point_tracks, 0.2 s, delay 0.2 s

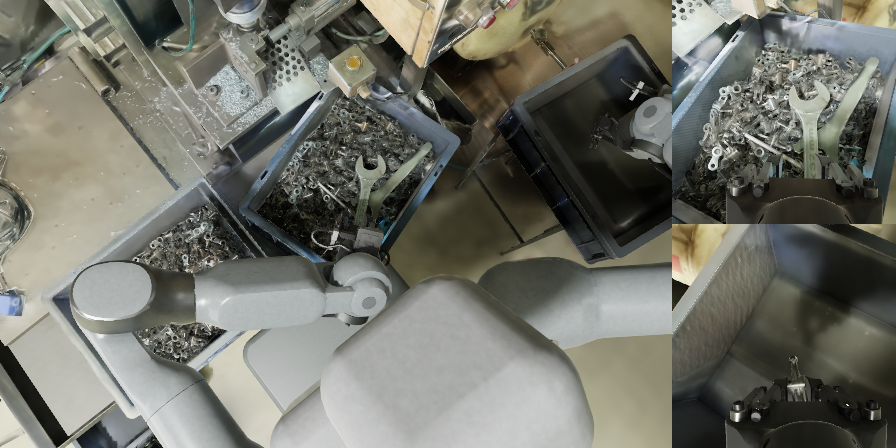R 574 -196 1199, 9 -12 99, 88 48 -2, 22. L 40 -21 1107, 0 -44 90, 97 22 10, 39. Camera 1252, 0 -19 -98
0: (622.3, 131.5, 1.080)
1: (590.4, 129.4, 1.199)
2: (607.5, 138.5, 1.198)
10: (358.1, 241.5, 0.999)
11: (370.1, 217.0, 1.110)
12: (341.9, 210.6, 1.104)

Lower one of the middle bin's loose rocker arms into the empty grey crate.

0: (602.1, 145.7, 1.160)
1: (578.0, 144.9, 1.279)
2: (585.7, 148.9, 1.279)
10: (363.9, 236.3, 1.050)
11: (374.7, 213.5, 1.161)
12: (348.1, 207.5, 1.155)
